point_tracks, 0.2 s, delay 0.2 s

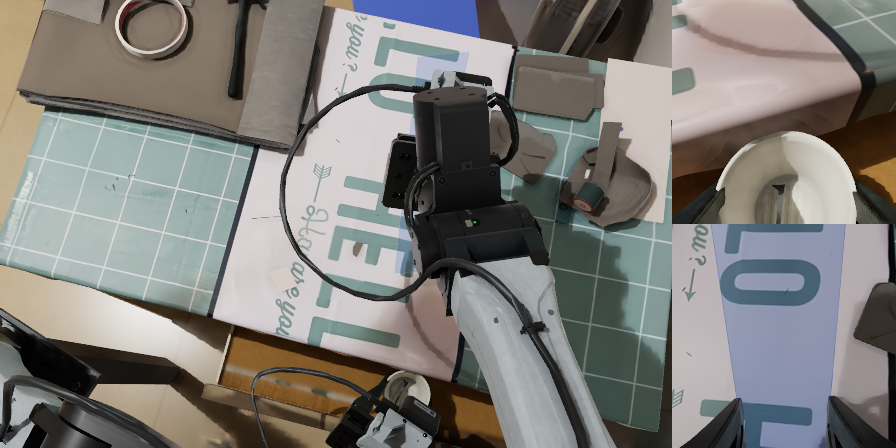R 98 -72 705, -1 -37 93, 99 13 6, 42. L 79 199 775, 46 -62 64, 84 53 -10, 52. Camera 767, 0 -24 -97
0: (446.4, 193.3, 0.594)
1: (399.6, 152.2, 0.703)
2: (456.8, 160.4, 0.707)
10: (358.5, 485.1, 0.698)
11: (430.4, 412.8, 0.771)
12: (377.8, 378.5, 0.778)

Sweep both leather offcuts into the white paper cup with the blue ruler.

0: (410.9, 148.0, 0.627)
1: (391.0, 111.0, 0.737)
2: (434.2, 125.4, 0.738)
10: (314.4, 486.3, 0.693)
11: (392.9, 414.4, 0.763)
12: (342.0, 379.8, 0.772)
